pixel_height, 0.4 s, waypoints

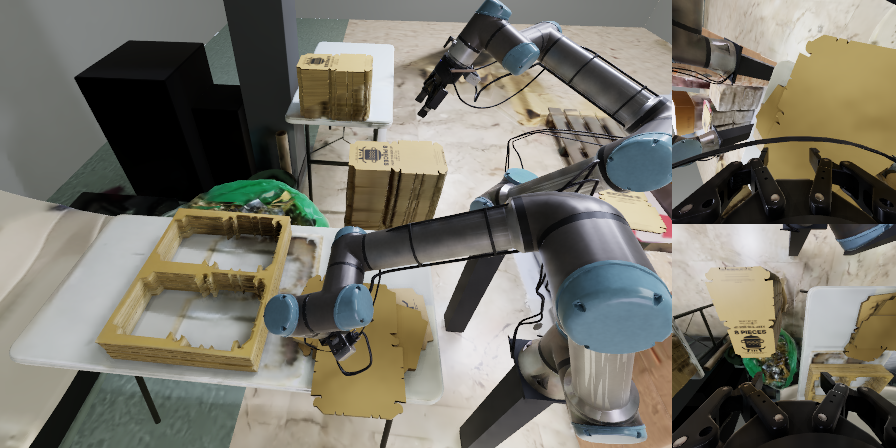R 253 518 1006, -47 88 5, -9 1 -100, 88. L 58 817 440, 52 78 35, -71 62 -33, 65. Camera 948, 0 71 70, 100 0 0

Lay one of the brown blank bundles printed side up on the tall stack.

L354411117538428461501
